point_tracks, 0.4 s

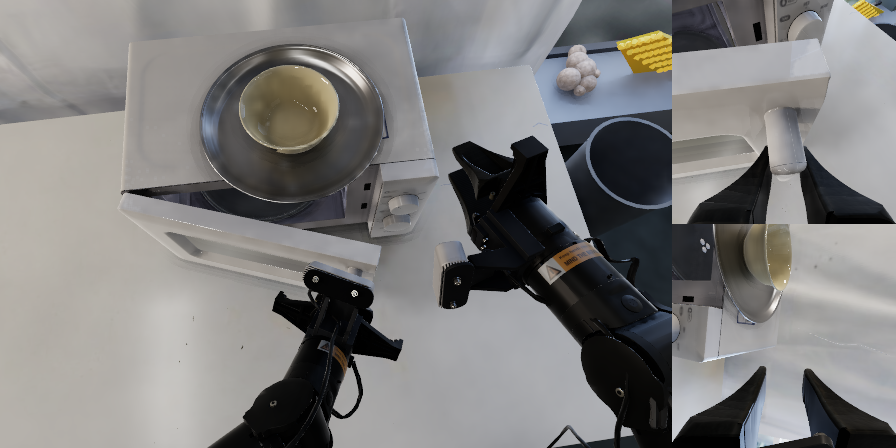R 131 -57 436, -38 -69 61, -11 -62 -77, 29. L 20 96 589, 27 -39 88, 93 35 -13, 21. Camera 781, 0 -34 -94
0: (545.3, 254.8, 0.363)
1: (461.8, 184.6, 0.455)
2: (467.9, 149.4, 0.418)
10: (325.2, 351.6, 0.484)
11: (364.5, 299.7, 0.587)
12: (336.9, 288.7, 0.592)

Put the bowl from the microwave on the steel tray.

0: (598.2, 280.0, 0.342)
1: (510.5, 186.0, 0.426)
2: (527.2, 151.9, 0.384)
10: (351.0, 300.4, 0.505)
11: (366.4, 249.9, 0.610)
12: (352.1, 247.4, 0.611)
